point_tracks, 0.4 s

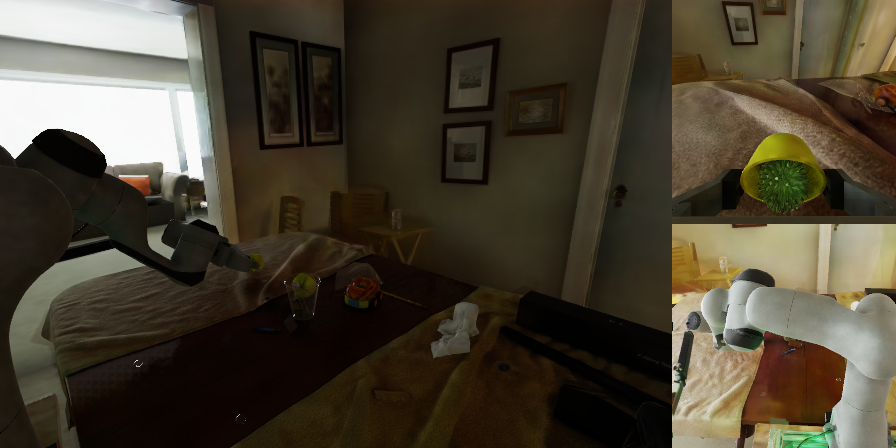R -281 129 1099, 74 39 55, 51 20 -84, 58. Camera 480, 0 -96 -27
0: (218.9, 249.9, 1.034)
1: (248.9, 259.0, 1.132)
2: (255.9, 266.0, 1.066)

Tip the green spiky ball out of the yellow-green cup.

0: (220.6, 254.7, 1.053)
1: (254.2, 258.0, 1.143)
2: (258.8, 265.5, 1.078)
